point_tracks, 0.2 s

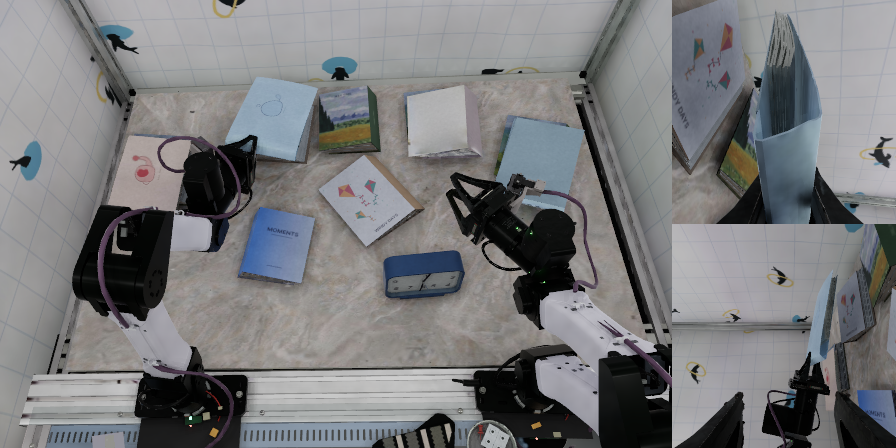R 206 -62 861, -63 -66 40, 5 48 88, 48. L -172 -162 1022, 32 -73 60, 9 -61 -79, 17. Camera 943, -5 -49 -87
0: (510.4, 234.8, 0.813)
1: (459.6, 176.5, 0.831)
2: (453.3, 198.0, 0.891)
10: (224.6, 184.5, 0.950)
11: (251.0, 137.3, 1.007)
12: (251.8, 150.7, 1.036)

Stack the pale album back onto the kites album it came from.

0: (510.7, 236.3, 0.818)
1: (459.3, 179.2, 0.839)
2: (453.5, 201.5, 0.898)
10: (217.5, 181.4, 0.965)
11: (243.1, 134.7, 1.020)
12: (243.0, 141.0, 1.037)
